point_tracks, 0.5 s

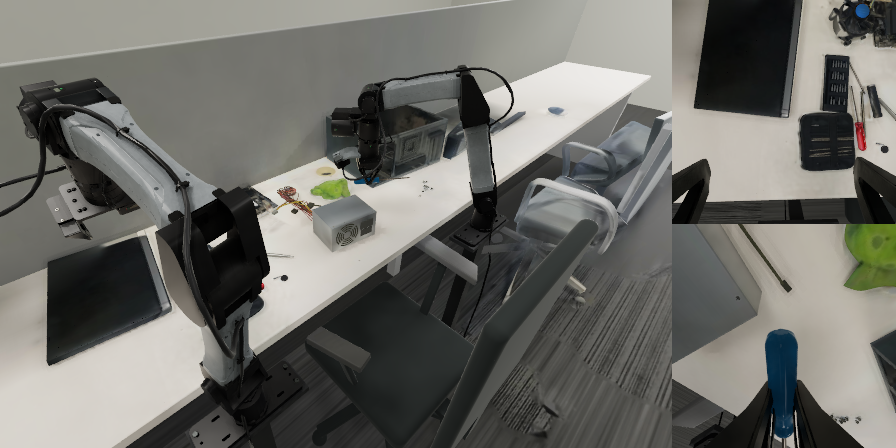R 97 -136 1021, 5 74 67, -8 -67 74, 16. L -371 -7 581, -29 49 82, 75 -42 51, 98. Camera 647, 0 -79 -61
0: (369.0, 143.1, 0.940)
1: (369.1, 182.3, 1.008)
2: (367.4, 175.5, 1.035)
10: (99.5, 177.6, 0.482)
11: (154.7, 206.2, 0.611)
12: (80.1, 234.7, 0.551)

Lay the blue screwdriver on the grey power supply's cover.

0: (350.2, 153.2, 0.887)
1: (349.5, 194.0, 0.953)
2: (349.5, 190.2, 0.968)
10: (99.5, 177.5, 0.482)
11: (154.7, 206.2, 0.611)
12: (80.1, 234.6, 0.551)
